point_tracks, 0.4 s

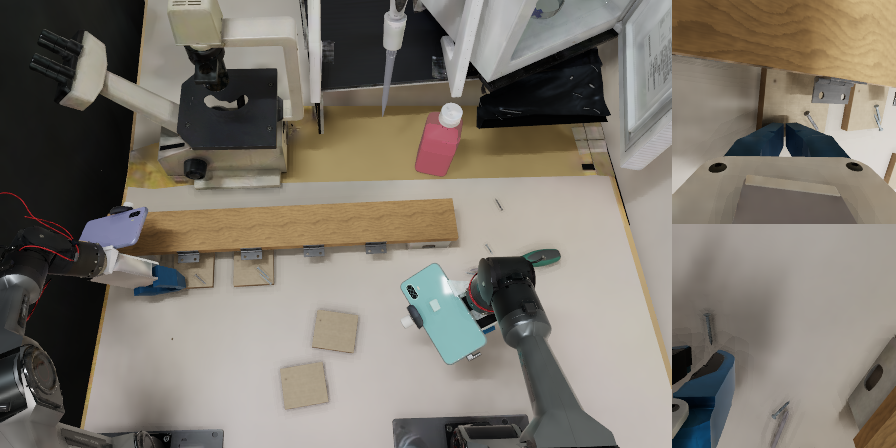R 250 175 945, -1 35 94, -46 -83 31, 18. L -309 117 977, 52 17 84, 83 -35 -44, 2. Camera 973, 1 -38 -92
0: (486.4, 303.4, 0.833)
1: (473.6, 325.3, 0.939)
2: (462.6, 307.3, 0.951)
10: (125.0, 279.0, 0.876)
11: (182.2, 282.3, 0.972)
12: (174.6, 285.6, 0.982)

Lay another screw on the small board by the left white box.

0: (487.0, 303.3, 0.832)
1: (474.8, 326.4, 0.938)
2: (463.2, 308.0, 0.950)
10: (124.6, 278.9, 0.880)
11: (181.2, 281.3, 0.977)
12: (173.1, 284.9, 0.987)
